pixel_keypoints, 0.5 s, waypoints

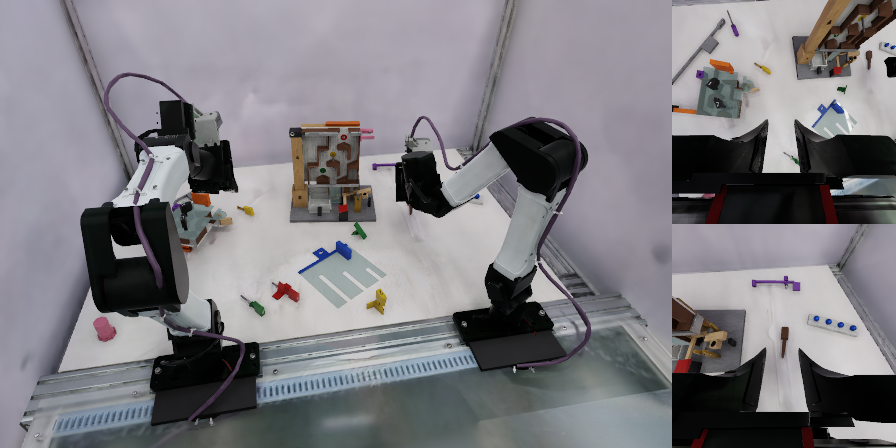R 207 -96 1099, 7 -38 92, 100 -3 -9, 49. L -245 -84 902, 18 -3 98, 98 -6 -18, 40. Camera 727, 0 -77 -63

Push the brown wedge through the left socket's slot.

R598472524578461527606465528 L355439457387431470356435456
